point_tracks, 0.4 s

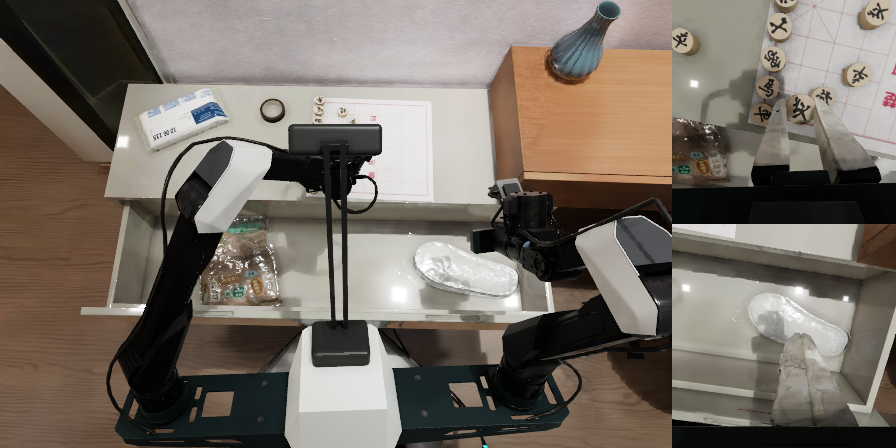R 318 16 897, -5 -17 98, 99 -12 3, 0. L -18 -112 979, -9 -21 97, 98 -18 6, 24. Camera 1230, -1 -32 -95
0: (514.8, 243.7, 0.779)
1: (483.8, 232.1, 0.897)
2: (493.3, 230.9, 0.898)
10: (332.8, 180.5, 0.862)
11: (337.6, 173.1, 0.981)
12: (318.8, 176.4, 0.978)

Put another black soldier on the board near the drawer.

10: (354.2, 190.2, 0.862)
11: (355.2, 181.7, 0.980)
12: (339.7, 184.4, 0.978)
